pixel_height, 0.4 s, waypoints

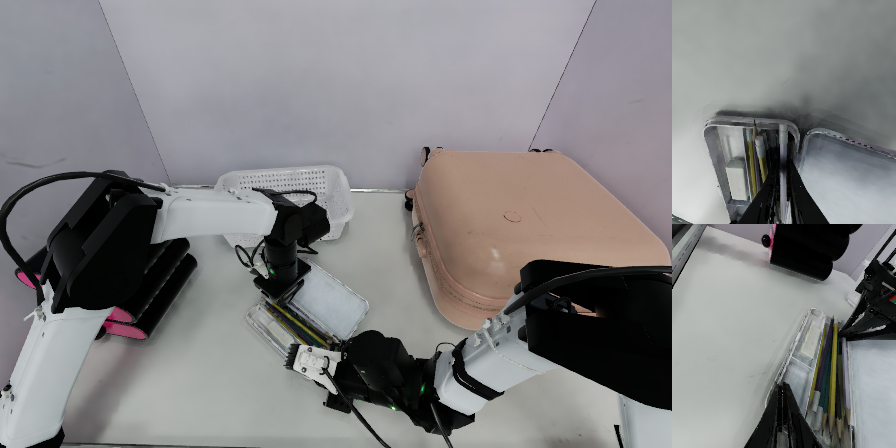R -41 575 259, -79 47 38, 26 -31 92, 0. L -102 575 406, -5 100 1, 62 3 79, 5. Camera 601, 1 66 75, 100 -2 0

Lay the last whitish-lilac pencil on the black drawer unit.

R308368026500500500500 L285284076501500499495
